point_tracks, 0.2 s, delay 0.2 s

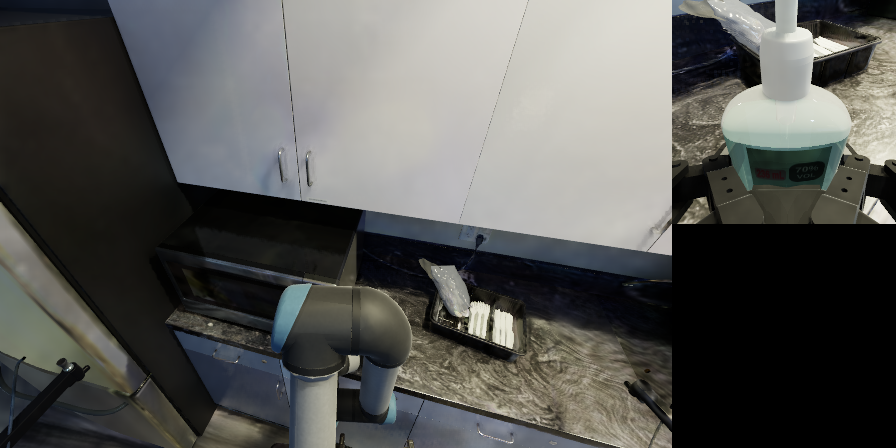R 164 381 939, 78 5 63, 51 53 -68, 65. Camera 992, 0 -79 -62
0: (360.3, 353.6, 0.864)
1: (379.7, 334.5, 0.968)
2: (396.8, 356.1, 0.910)

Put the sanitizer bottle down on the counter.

0: (360.2, 354.8, 0.866)
1: (383.4, 340.6, 0.956)
2: (392.4, 352.0, 0.926)
